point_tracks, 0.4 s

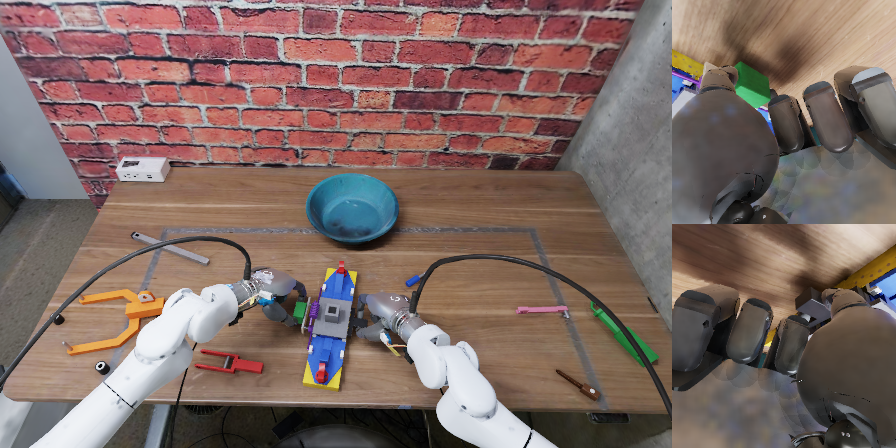R 54 227 941, -46 50 73, -19 75 -63, 19, tips -17 -142 245, -16 -170 246, -3 -137 150, 18 -140 143, 34 -151 127. L -93 202 948, 24 68 69, 14 -73 67, 37, tips -47 143 238, -47 190 238, -19 146 142, 0 150 131, 19 159 122. Camera 890, 0 -66 -75
0: (389.0, 305.0, 0.853)
1: (361.0, 316.1, 0.953)
2: (358.5, 331.6, 0.929)
3: (-0.017, -0.142, 0.245)
4: (-0.016, -0.170, 0.246)
5: (-0.003, -0.137, 0.150)
6: (0.018, -0.140, 0.143)
7: (0.034, -0.151, 0.127)
10: (277.9, 281.1, 0.865)
11: (298.0, 301.2, 0.967)
12: (293.0, 322.8, 0.929)
13: (-0.047, 0.143, 0.238)
14: (-0.047, 0.190, 0.238)
15: (-0.019, 0.146, 0.142)
16: (0.000, 0.150, 0.131)
17: (0.019, 0.159, 0.122)

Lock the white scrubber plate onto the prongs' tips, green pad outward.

0: (389.4, 304.7, 0.853)
1: (360.8, 319.6, 0.947)
2: (359.5, 327.5, 0.935)
3: (-0.017, -0.141, 0.245)
4: (-0.016, -0.169, 0.246)
10: (280.6, 281.4, 0.863)
11: (299.2, 308.4, 0.953)
12: (297.4, 316.0, 0.939)
